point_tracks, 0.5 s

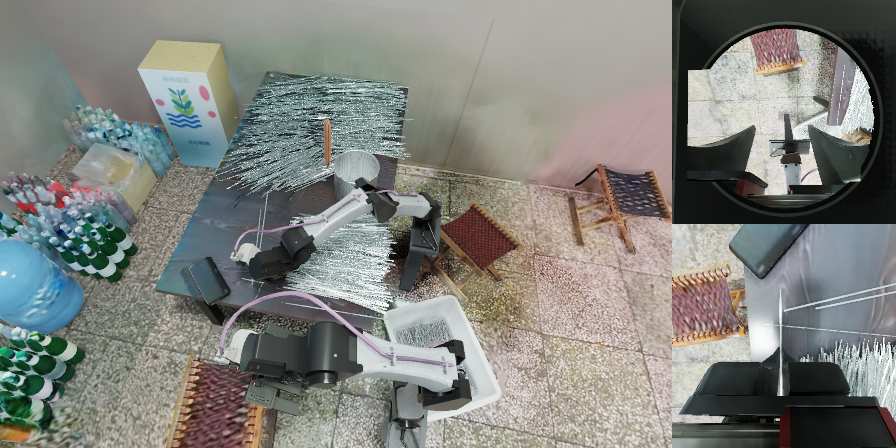R -206 175 1141, -61 33 72, 21 -81 54, 2. L -99 304 748, -47 40 79, 22 -81 54, 87. Camera 1594, 0 -57 -82
0: (288.3, 272.6, 1.054)
1: (266.7, 285.2, 1.135)
2: (269.0, 278.7, 1.147)
10: (311.8, 371.9, 0.654)
11: (293.8, 350.4, 0.777)
12: (278.3, 406.1, 0.720)

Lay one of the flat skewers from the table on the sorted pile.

0: (288.3, 272.7, 1.053)
1: (266.4, 284.7, 1.134)
2: (268.5, 278.7, 1.145)
10: (311.8, 371.9, 0.654)
11: (293.8, 350.3, 0.777)
12: (278.2, 406.1, 0.719)
